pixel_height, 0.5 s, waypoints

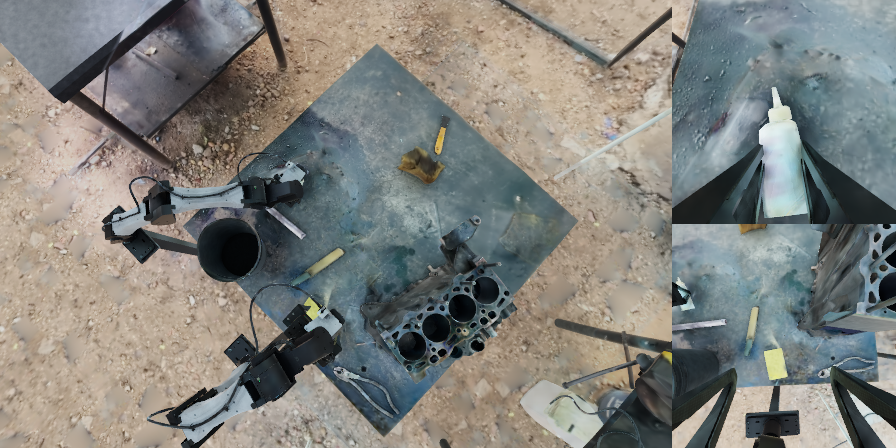R -38 934 -100, 35 88 33, 71 -1 -71, 98. L -140 1195 329, 34 83 45, 79 1 -61, 38. Camera 1249, 0 99 16, 100 0 0

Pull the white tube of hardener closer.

R321324315500500500500 L296186058501501499494
